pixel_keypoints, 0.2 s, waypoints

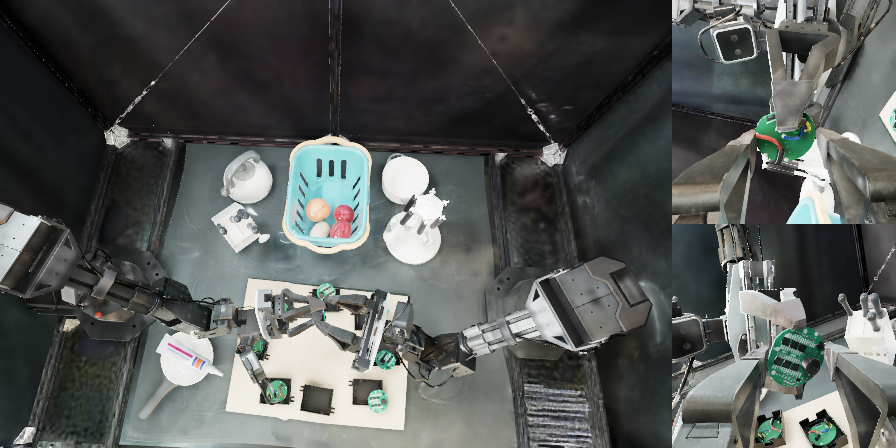R -22 159 738, -92 -39 -7, 29 -78 55, 40. L -29 159 739, 100 -6 2, 2 58 81, 41. Camera 959, 1 -34 -94

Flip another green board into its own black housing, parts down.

R547666499482658494494603505 L419635501485637495483619506
